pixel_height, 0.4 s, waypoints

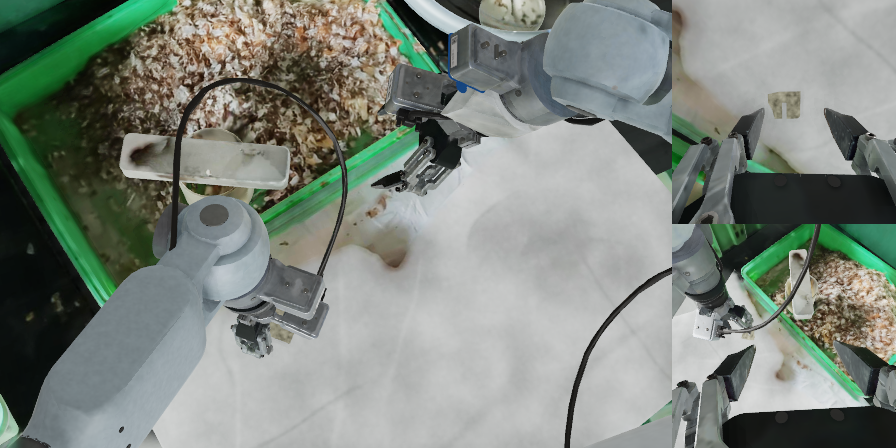R 45 933 374, -58 82 5, 9 0 100, 81. L -70 1165 235, 14 99 -5, -36 1 -93, 63. Camera 1218, 0 95 30, 100 0 0

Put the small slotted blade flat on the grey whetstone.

R380148285500501499501 L285322038500500500499
